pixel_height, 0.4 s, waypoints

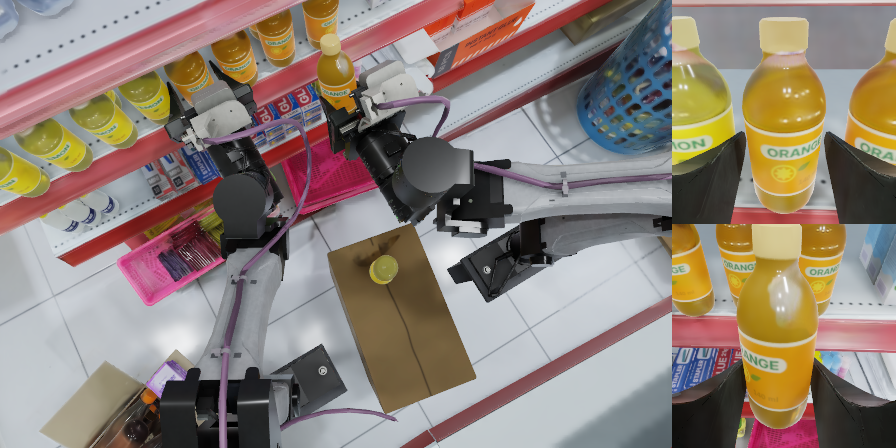R 5 495 286, -49 -2 87, 87 -2 49, 45. L -190 484 302, -47 -33 82, 87 0 50, 58. Camera 1229, 0 98 21, 100 0 0

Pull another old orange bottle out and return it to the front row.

R339094734499499501455 L192079745500500500458
